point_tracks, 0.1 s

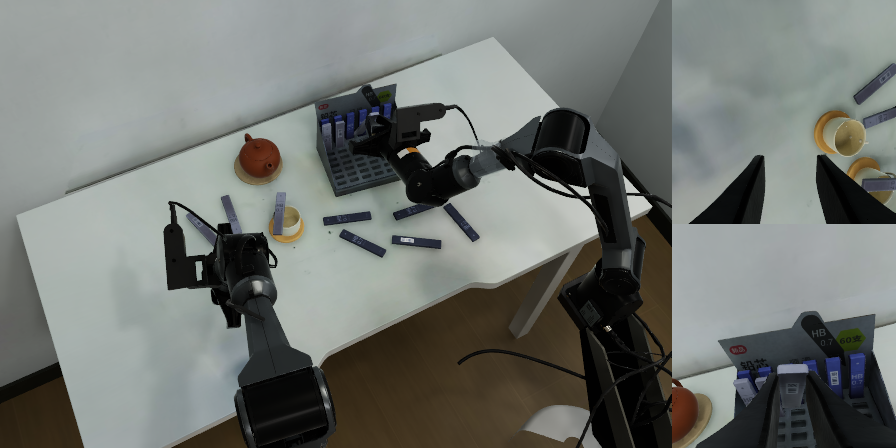R 76 -201 1269, -39 -62 68, 92 -19 35, 17. L -189 99 1073, -28 27 92, -13 -96 24, 31. Camera 1123, 0 -54 -84
0: (402.6, 155.1, 1.187)
1: (366.2, 122.8, 1.263)
2: (383.2, 120.3, 1.275)
10: (232.0, 268.7, 0.962)
11: (221.1, 268.5, 1.079)
12: (223.9, 298.6, 1.067)

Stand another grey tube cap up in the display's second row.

0: (394.5, 156.4, 1.209)
1: (364.1, 124.2, 1.289)
2: (374.0, 123.4, 1.297)
10: (232.0, 268.7, 0.962)
11: (221.1, 268.5, 1.079)
12: (224.0, 298.7, 1.067)
